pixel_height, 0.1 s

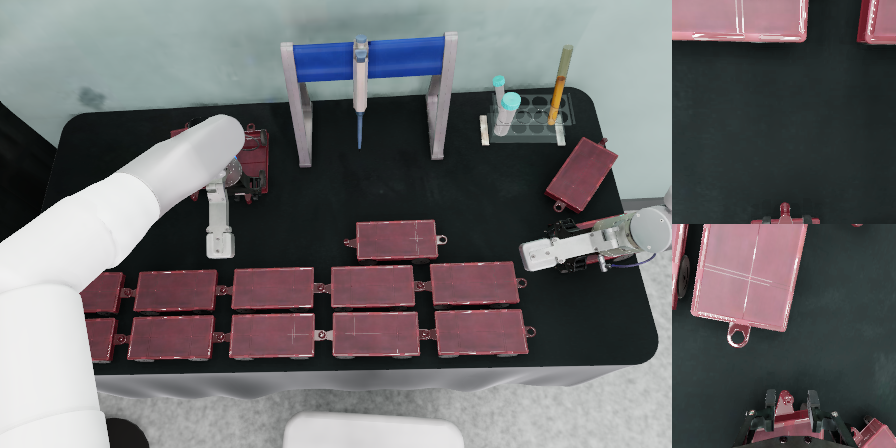R 327 831 300, -28 93 22, -20 -28 94, 30. L -246 851 441, 0 99 17, -100 0 -4, 30. Camera 886, -6 92 40, 100 7 0

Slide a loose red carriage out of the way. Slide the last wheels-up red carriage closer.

R549250051500500500501 L246196025500500500501
